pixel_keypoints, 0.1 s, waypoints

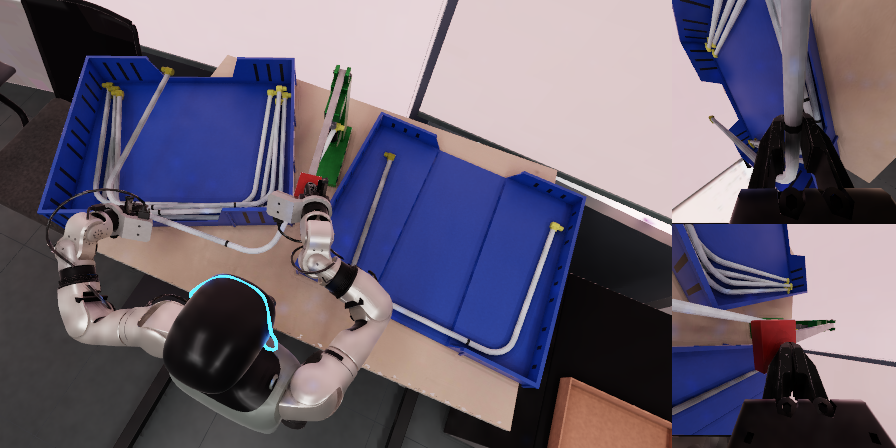R -56 -82 820, -14 -60 78, 19 -79 -58, 0. L -458 -31 909, 26 -24 93, -30 90 31, 12. Camera 964, 4 -40 -92

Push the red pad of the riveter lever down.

R482464384475419398476407396 L263495489306484488307472492
